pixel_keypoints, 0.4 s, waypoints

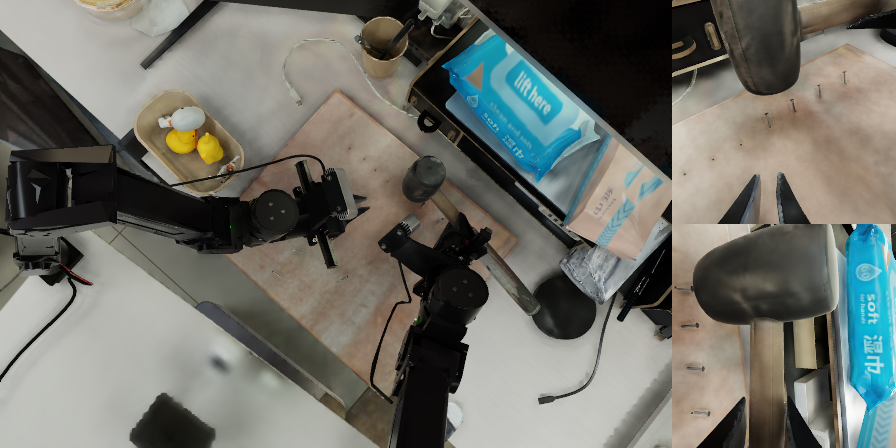R 177 0 930, 25 -71 65, 46 -51 -73, 20. L 37 -29 992, 88 -19 45, 29 94 -17, 12. Camera 1022, 0 -18 -98

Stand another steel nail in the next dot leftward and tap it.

R605589515610500506618489522 L446495489520489490513456490
